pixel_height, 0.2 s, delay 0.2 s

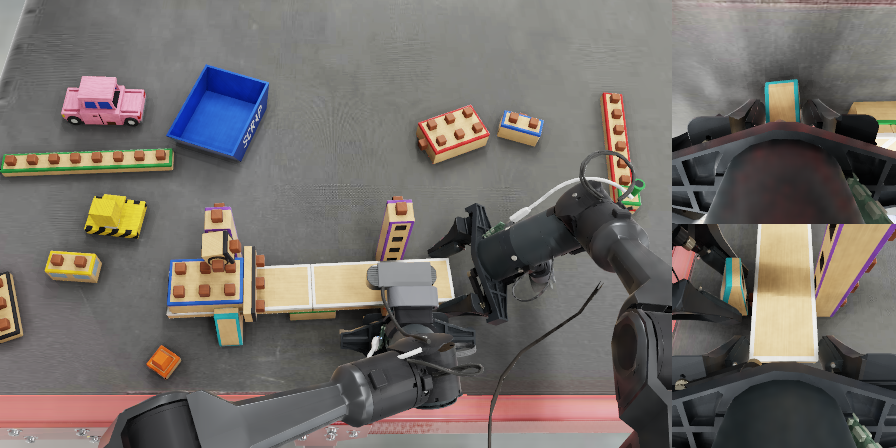R 175 802 337, -63 78 -5, -7 0 100, 63. L 111 808 272, 0 87 50, -100 1 -2, 34. Camera 840, 3 88 47, 100 -3 0

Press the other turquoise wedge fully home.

R447284034499498499460 L387324023500497506466
